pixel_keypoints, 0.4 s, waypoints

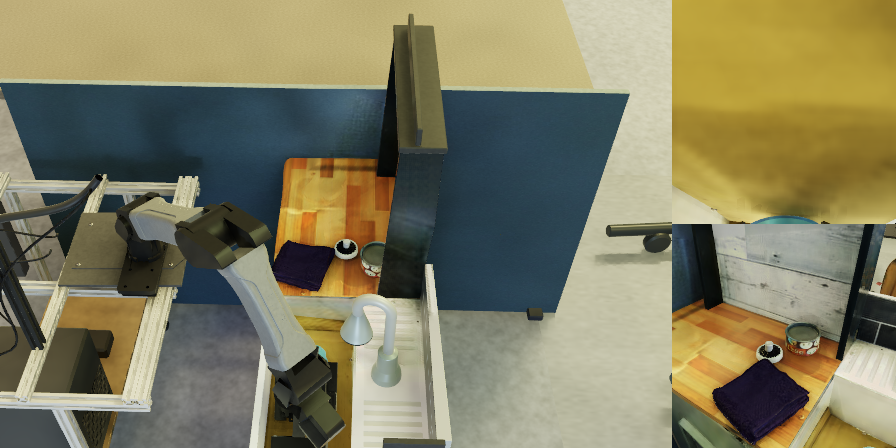R -41 258 1371, 14 21 97, -99 0 14, 55. Camera 1184, 0 -70 -71

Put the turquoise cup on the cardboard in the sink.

R465713502501719501454719502
